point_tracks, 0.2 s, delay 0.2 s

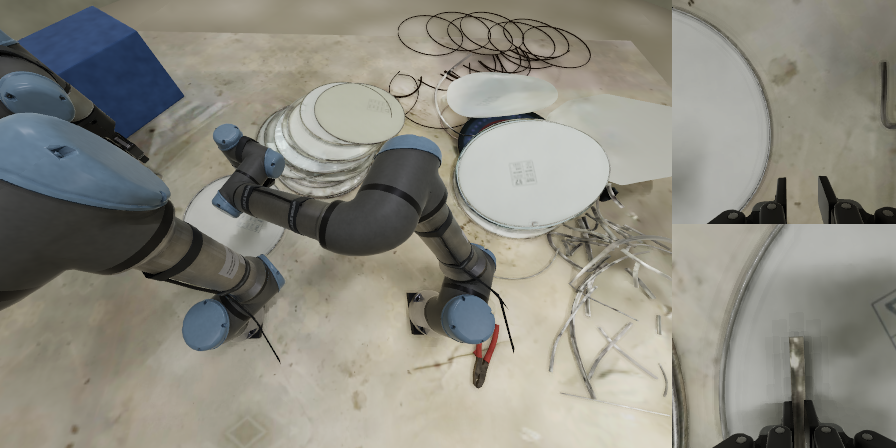R -303 -134 824, -2 34 94, -73 64 -25, 11. L -635 -217 633, -3 34 94, -87 -47 14, 25. Camera 772, 2 -34 -94
0: (253.6, 175.9, 0.711)
1: (267.2, 190.1, 0.828)
2: (261.2, 194.5, 0.820)
10: (99.0, 127.3, 0.520)
11: (135.2, 154.3, 0.636)
12: (145.4, 160.1, 0.629)

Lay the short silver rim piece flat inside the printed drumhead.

0: (254.4, 178.5, 0.726)
1: (269.5, 190.7, 0.845)
2: (259.9, 197.7, 0.833)
10: (99.2, 127.3, 0.520)
11: (135.2, 154.2, 0.636)
12: (145.5, 160.2, 0.629)
